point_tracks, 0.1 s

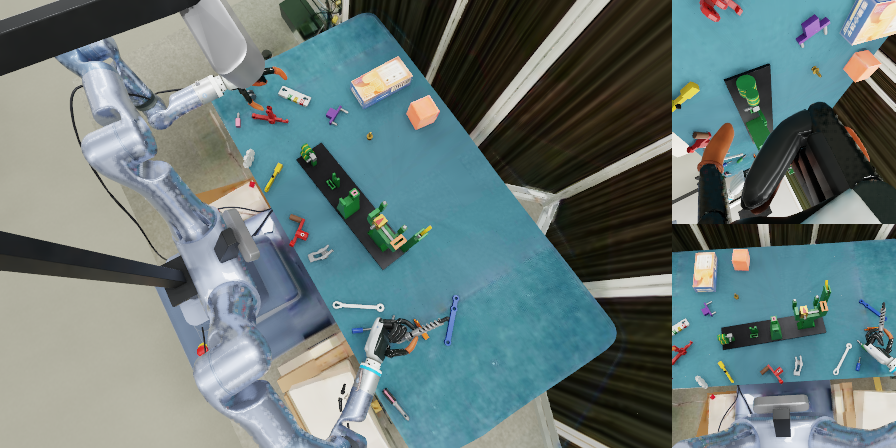R 213 293 896, 96 8 25, -11 -75 65, 18, tips -35 95 111, -58 112 138, -43 77 79, -57 76 66, -73 78 56. L -186 -379 967, 71 46 54, 67 -66 -33, 101, tips 20 67 139, 30 160 140, 30 83 80, 44 81 69, 59 84 56. Camera 1051, 0 -24 -97
0: (373.6, 333.4, 0.865)
1: (417.4, 340.2, 0.883)
2: (413.6, 326.5, 0.908)
3: (-0.035, 0.095, 0.111)
4: (-0.058, 0.112, 0.138)
5: (-0.043, 0.077, 0.079)
6: (-0.057, 0.076, 0.066)
7: (-0.073, 0.078, 0.056)
10: (235.6, 63.7, 0.903)
11: (284.7, 76.5, 0.947)
12: (259.2, 109.4, 0.987)
13: (0.020, 0.067, 0.139)
14: (0.030, 0.160, 0.140)
15: (0.030, 0.083, 0.080)
16: (0.044, 0.081, 0.069)
17: (0.059, 0.084, 0.056)

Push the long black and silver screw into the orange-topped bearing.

0: (373.9, 333.0, 0.868)
1: (418.6, 332.2, 0.882)
2: (416.1, 325.4, 0.896)
10: (235.6, 63.8, 0.903)
11: (284.7, 76.6, 0.948)
12: (259.1, 109.5, 0.987)
